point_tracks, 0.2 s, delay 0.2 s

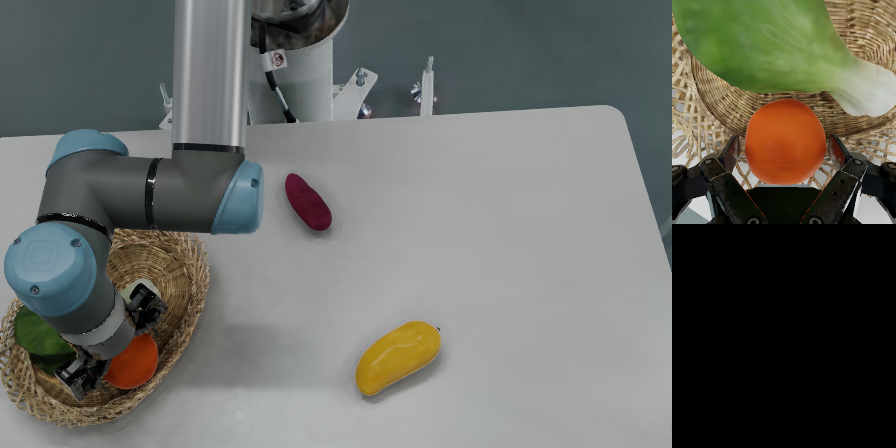R -268 173 949, 0 46 89, 61 -70 36, 88. Camera 973, 0 -46 -89
0: (101.7, 327.4, 0.842)
1: (97.0, 391.6, 0.929)
2: (157.3, 327.2, 0.968)

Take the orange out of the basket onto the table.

0: (105.3, 331.4, 0.856)
1: (101.5, 393.2, 0.943)
2: (158.8, 332.0, 0.981)
